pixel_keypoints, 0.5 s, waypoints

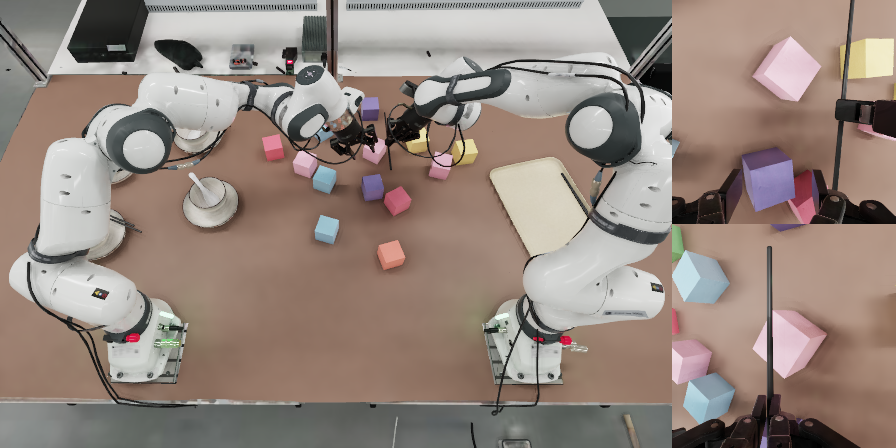R 174 -265 1247, -51 40 76, 86 22 47, 5. L 86 -222 1197, 42 37 83, 90 -26 -34, 58. Camera 1119, 0 -45 -89

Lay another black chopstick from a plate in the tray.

R630364470603400479607401474 L474344517496368531478384515
